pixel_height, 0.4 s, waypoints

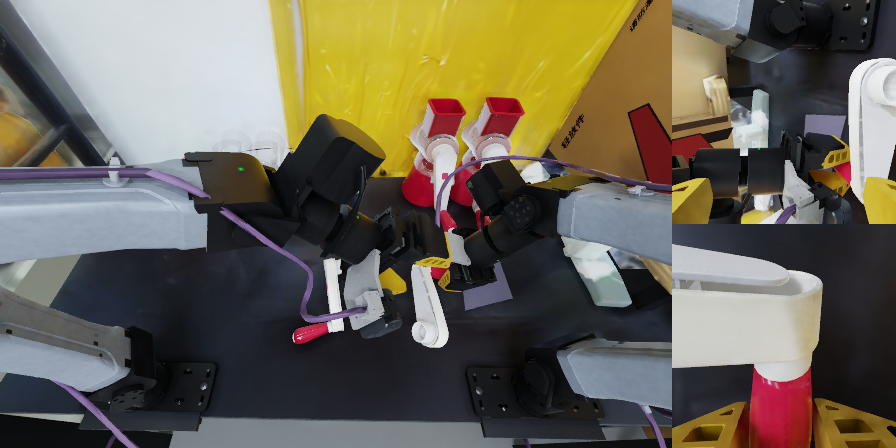R 202 500 269, -39 92 6, -6 -9 99, 26. L 106 336 181, 82 54 -16, -56 83 -3, 66. Camera 553, 0 79 61, 100 0 0

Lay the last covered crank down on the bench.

R428273019506506484474 L375267230498489505501
